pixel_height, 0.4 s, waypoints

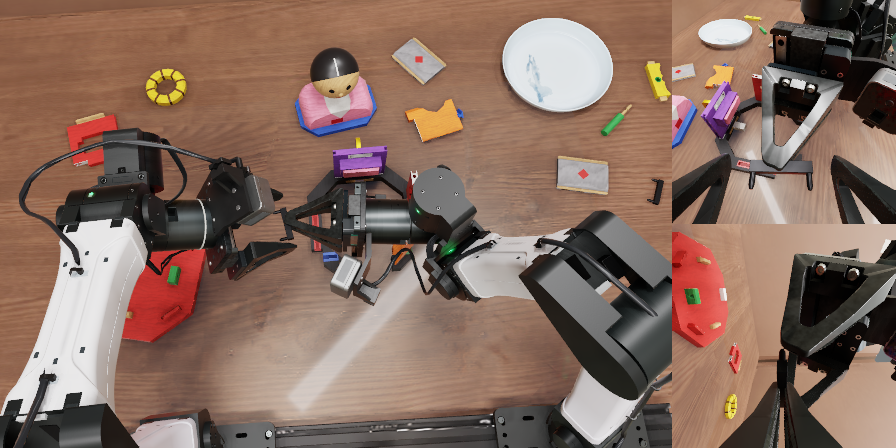R -65 673 240, -100 -2 3, 2 -100 4, 5. L -82 662 233, 85 49 20, 26 -4 -97, 68. Camera 850, -2 94 33, 100 2 0

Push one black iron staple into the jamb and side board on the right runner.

R294220177500500500495 L271224194500500500501
